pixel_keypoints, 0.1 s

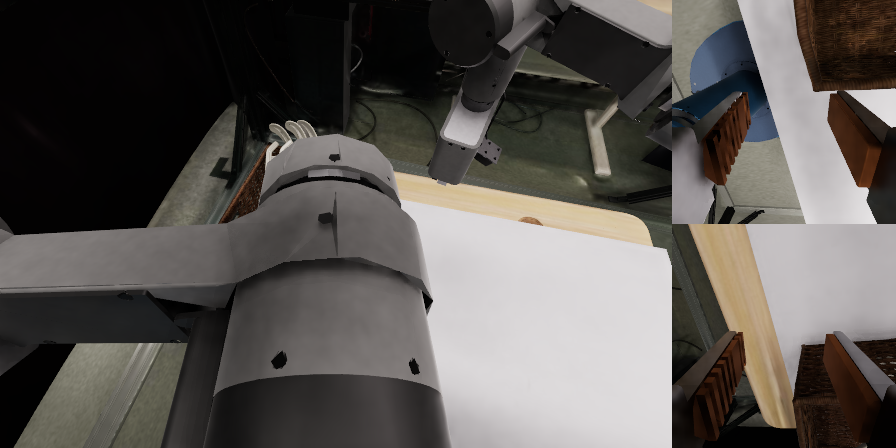R 182 -90 518, 9 38 92, -46 84 -30, 36. L -24 177 357, -8 64 77, 46 -66 59, 37. Base. Camera 586, -1 -52 -86

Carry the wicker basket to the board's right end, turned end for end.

R633341500618396501605440499 L481681500489705496466771504 B506507512
